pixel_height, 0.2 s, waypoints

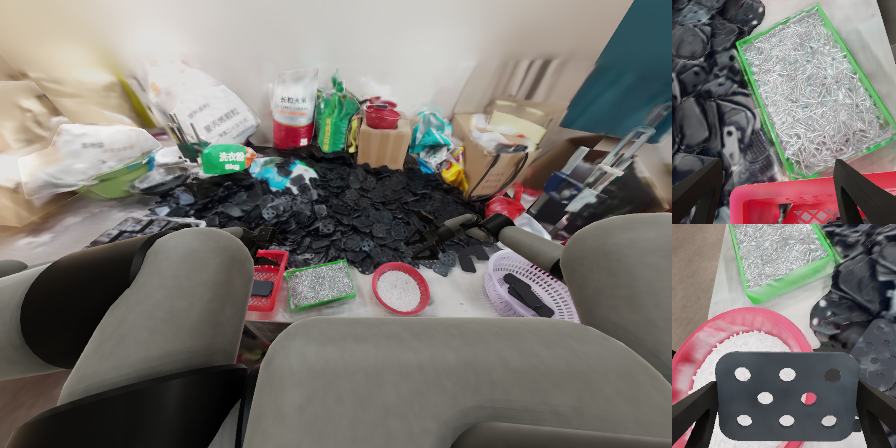R 255 523 383, -80 58 -16, 4 31 95, 78. L -179 495 347, 70 71 6, -15 23 -96, 65. Base. Camera 677, 0 72 70, 100 0 0

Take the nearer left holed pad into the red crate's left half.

R402244174490510520489 L296247190512506481506 B500500500
